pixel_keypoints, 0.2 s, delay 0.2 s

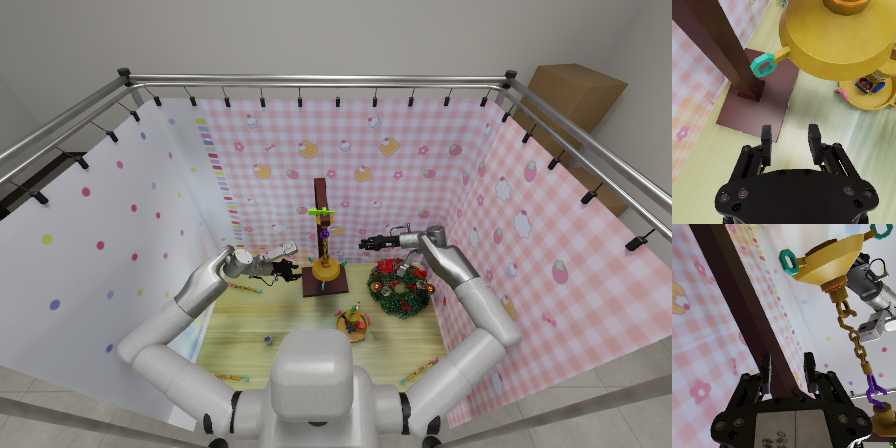R 105 74 991, -91 11 40, -33 36 -87, 30. L -152 181 1025, 62 21 76, 43 71 -55, 33. Camera 1173, 1 -69 -72

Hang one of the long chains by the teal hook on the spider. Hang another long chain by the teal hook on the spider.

R565530527536527529531536521 L430564536454580538451567531
